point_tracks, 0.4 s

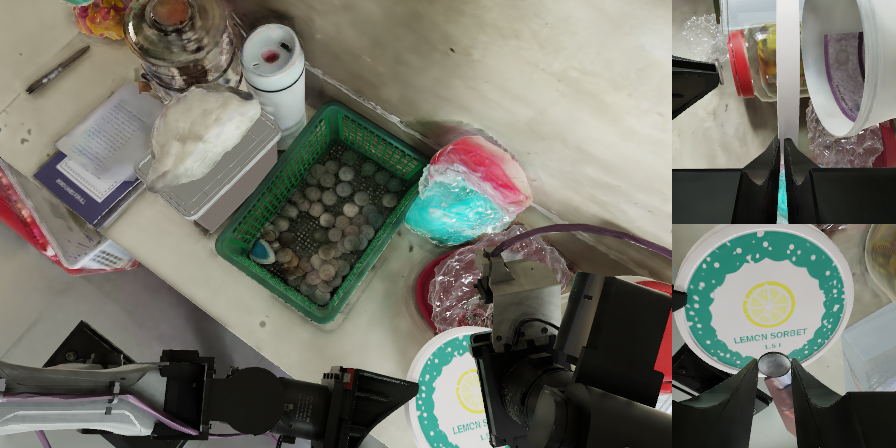R 167 180 552, -5 5 100, 98 -17 5, 24. L 78 188 607, 96 23 14, -20 26 95, 2. Camera 795, -1 -30 -95
0: (555.7, 444.6, 0.432)
1: (481.3, 407.3, 0.551)
2: (523.9, 399.2, 0.553)
10: (300.6, 373.3, 0.590)
11: (403.1, 393.9, 0.617)
12: (409.6, 394.6, 0.596)

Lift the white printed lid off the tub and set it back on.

0: (555.7, 444.9, 0.432)
1: (482.6, 407.1, 0.551)
2: (522.6, 399.5, 0.553)
10: (259.9, 366.3, 0.547)
11: (366.8, 388.1, 0.587)
12: (373.9, 389.0, 0.568)
